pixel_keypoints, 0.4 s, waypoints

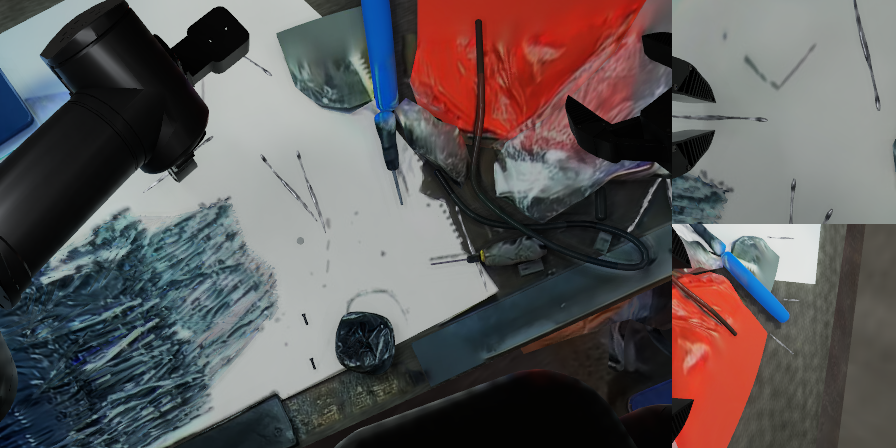R 258 -152 947, -51 -50 70, 78 -61 13, 94. L -187 -75 1084, 0 23 97, 68 72 -17, 23. Camera 1071, 0 -23 -97

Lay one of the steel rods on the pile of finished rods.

L325357526354425524333389523
